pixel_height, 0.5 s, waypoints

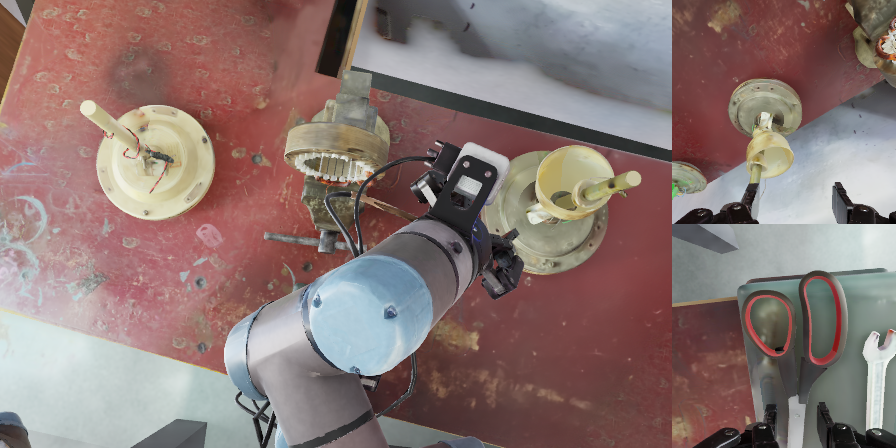R 6 976 -39, 11 95 28, -94 1 35, 35. L 169 666 120, 49 78 39, -58 -4 81, 61. Camera 1058, 0 99 16, 100 0 0

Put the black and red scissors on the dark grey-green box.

R366345153501500500501 L313245365493466502501
